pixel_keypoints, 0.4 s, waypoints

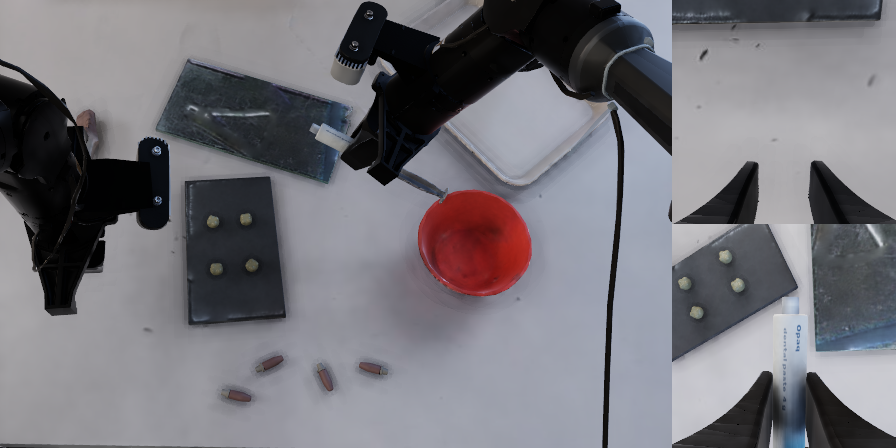R 23 -73 698, -56 39 73, 31 -72 62, 16. L -227 21 672, -6 39 92, 7 92 -39, 28. Camera 704, 6 -40 -91

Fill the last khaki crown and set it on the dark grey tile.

R585313489515423512526404496 L157446480204575480209495484
